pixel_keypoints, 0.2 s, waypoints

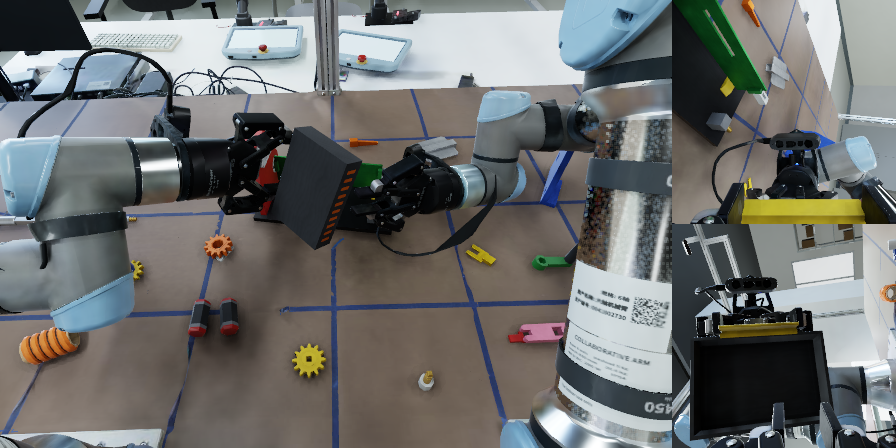R 39 -33 577, -89 16 -43, -16 78 61, 28. L -61 -87 560, 76 -14 63, 32 -77 -55, 80. Camera 612, -2 -65 -76

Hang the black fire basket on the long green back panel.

R588453500529449503523484498 L394415480476359482471416452
